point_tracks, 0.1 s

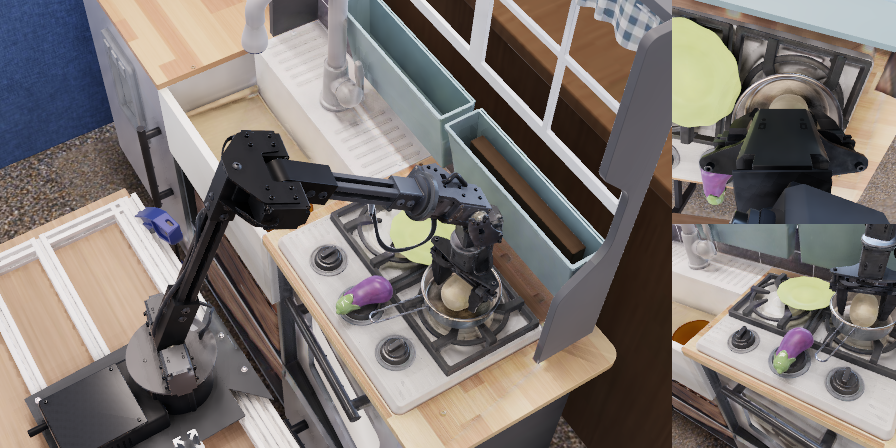R 150 75 1259, 1 60 80, 69 57 -44, 49. Camera 1102, 0 -60 -80
0: (469.3, 226.9, 1.163)
1: (439.3, 269.3, 1.275)
2: (482.3, 303.6, 1.244)

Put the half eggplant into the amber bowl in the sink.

0: (469.4, 227.3, 1.163)
1: (439.1, 269.3, 1.275)
2: (482.7, 304.2, 1.244)
